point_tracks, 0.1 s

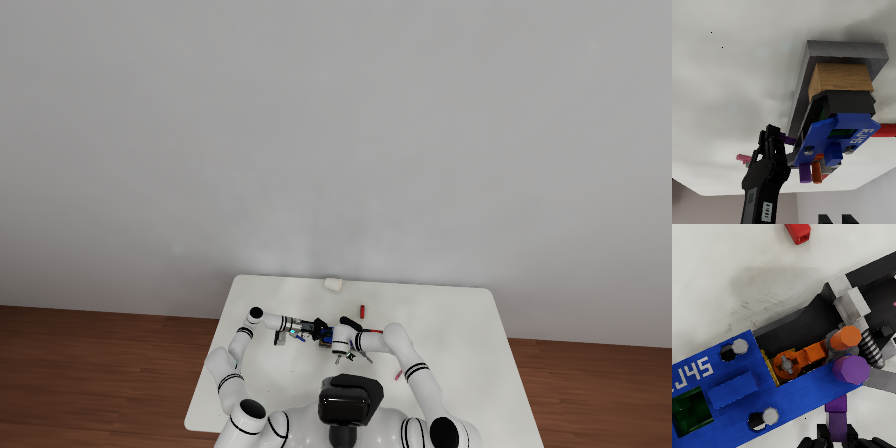R 43 578 1202, 8 55 83, 86 39 -34, 14. L -30 455 1152, 91 29 28, 6 -78 62, 14. Camera 1338, 0 -66 -75
0: (344.2, 350.4, 1.102)
1: (342.4, 352.8, 1.207)
2: (349.0, 357.0, 1.196)
10: (302.0, 326.3, 1.118)
11: (329.2, 327.5, 1.163)
12: (328.6, 335.7, 1.142)

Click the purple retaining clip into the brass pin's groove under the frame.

0: (344.9, 348.5, 1.106)
1: (344.2, 352.2, 1.208)
2: (348.2, 354.7, 1.202)
10: (302.0, 326.2, 1.119)
11: (329.2, 327.4, 1.162)
12: (328.6, 335.5, 1.142)
